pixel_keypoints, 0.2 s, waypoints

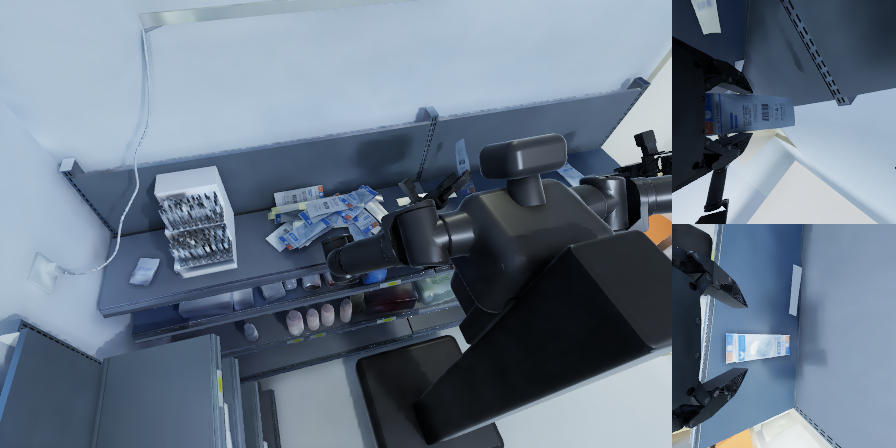R 998 -182 1298, -18 -2 98, 96 -24 17, 103. L 442 -176 1194, 72 -68 13, 20 3 -98, 75. Camera 1027, 0 -60 -80

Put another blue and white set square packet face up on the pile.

R793422500748433501773423499 L603459499633423504621426493
